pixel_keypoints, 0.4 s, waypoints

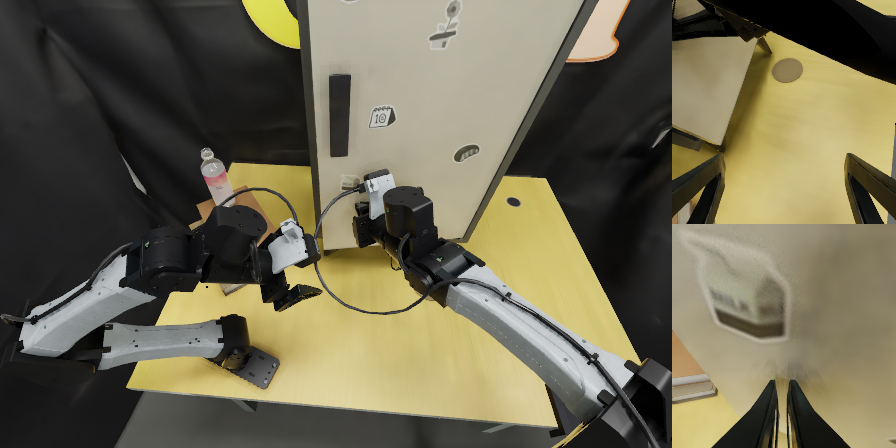R 52 -35 646, -38 -43 82, 91 -32 26, 10. L -50 86 577, 74 15 66, 28 82 -50, 84. Camera 781, 0 -64 -77

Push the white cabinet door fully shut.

R551497537520460535530456531 L414563500480606502467535497
